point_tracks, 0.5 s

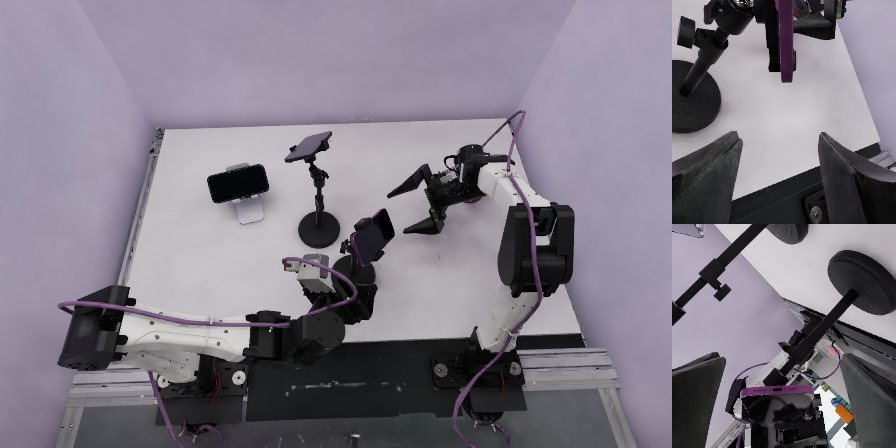R 155 -30 963, -80 24 56, 43 87 24, 87. L 46 125 816, 45 -63 64, 75 -11 -65, 55. Camera 963, -1 -52 -85
0: (450.3, 197.5, 0.896)
1: (392.9, 191.1, 0.950)
2: (410.4, 231.0, 0.976)
10: (331.4, 334.7, 0.740)
11: (374.4, 286.3, 0.792)
12: (344.6, 286.9, 0.840)

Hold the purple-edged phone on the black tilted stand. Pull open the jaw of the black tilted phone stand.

0: (450.4, 197.2, 0.884)
1: (391.8, 189.6, 0.934)
2: (408.6, 230.3, 0.962)
10: (331.6, 334.3, 0.738)
11: (374.7, 285.7, 0.789)
12: (344.8, 286.4, 0.838)
